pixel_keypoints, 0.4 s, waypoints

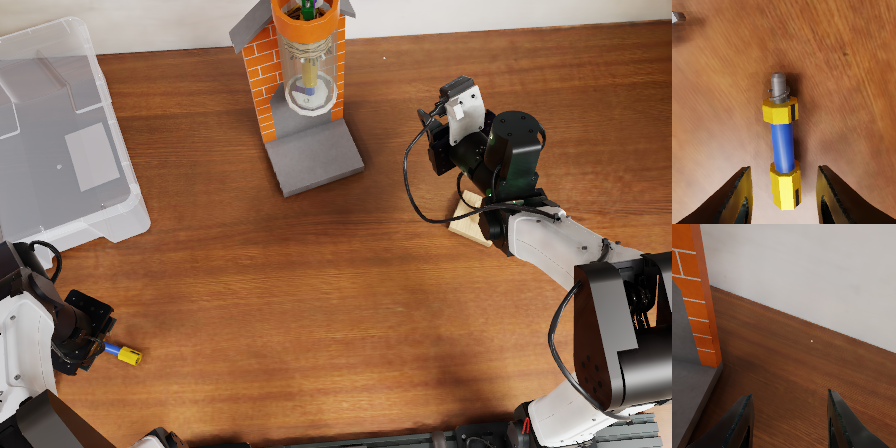R 149 -174 852, -44 -68 59, 86 -50 7, 35. L -354 176 828, -1 36 93, 40 -85 34, 32. Camera 893, 0 -37 -93

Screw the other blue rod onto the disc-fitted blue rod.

R726426499671386538707363528 L227653500272654499255698501
